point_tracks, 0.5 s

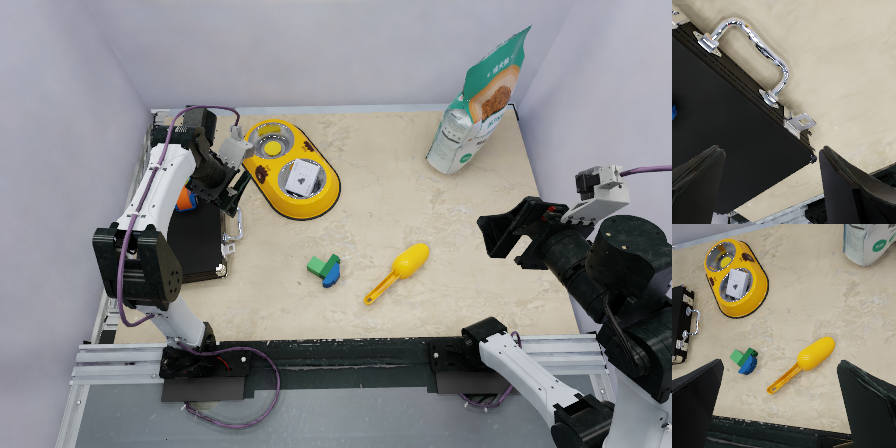R 263 -1 620, -24 -64 73, 93 6 36, 85. L -269 -48 950, 15 28 95, 83 48 -28, 68. Camera 979, -1 -46 -89
0: (557.8, 281.7, 0.532)
1: (480.2, 220.9, 0.601)
2: (534.0, 225.4, 0.639)
10: (196.7, 184.5, 0.836)
11: (235.5, 212.5, 0.937)
12: (207.1, 195.1, 0.962)

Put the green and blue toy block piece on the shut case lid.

0: (557.8, 281.6, 0.532)
1: (480.2, 220.8, 0.601)
2: (534.0, 225.2, 0.639)
10: (249.9, 207.0, 0.845)
11: (275.6, 247.2, 0.928)
12: (273.1, 214.2, 0.969)
